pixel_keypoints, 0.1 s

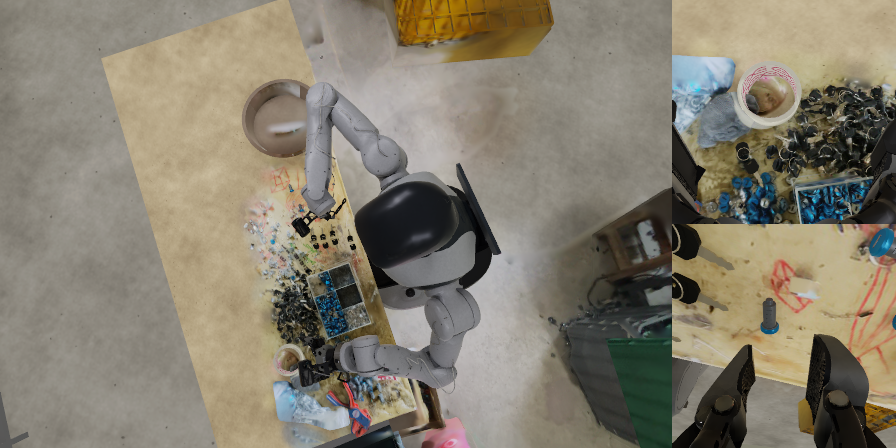R -53 -46 1429, 1 16 99, -62 -77 14, 37. L -105 429 1187, -79 25 55, -20 -97 15, 121. Camera 1465, 0 -17 -99

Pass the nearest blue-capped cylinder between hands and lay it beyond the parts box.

R484474506490492506483478505
